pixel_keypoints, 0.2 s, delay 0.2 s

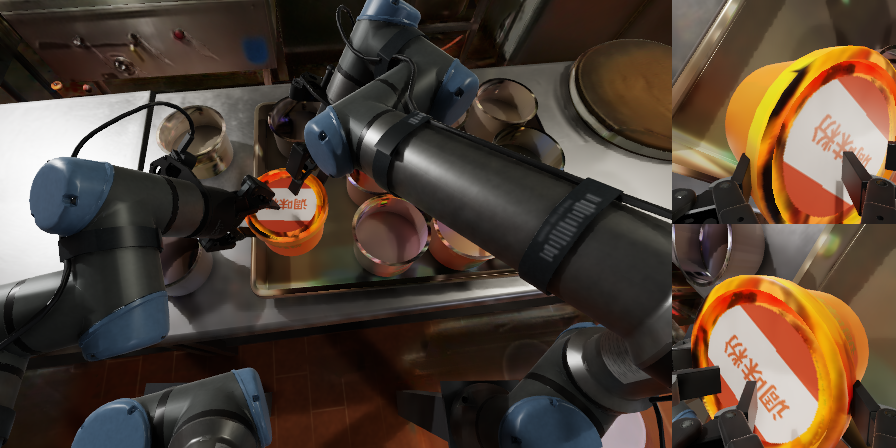R -55 -71 615, -42 68 60, 62 -26 74, 63. L -131 -10 589, 40 5 92, 64 -73 -23, 62. Camera 766, 0 -44 -90

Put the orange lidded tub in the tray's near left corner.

R508374511466460512493448505 L395494511453475509428524509
